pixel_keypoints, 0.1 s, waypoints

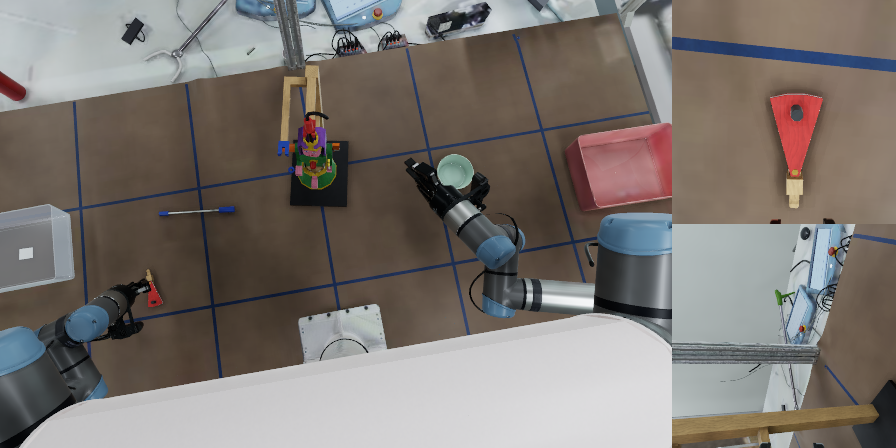R 193 -146 1046, -53 -69 49, 23 44 87, 31. L -599 183 1240, -9 -15 98, -96 27 -4, 31. Camera 1347, -1 -18 -98

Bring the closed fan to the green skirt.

R606461499574405496576424503 L289609516300593514312587514
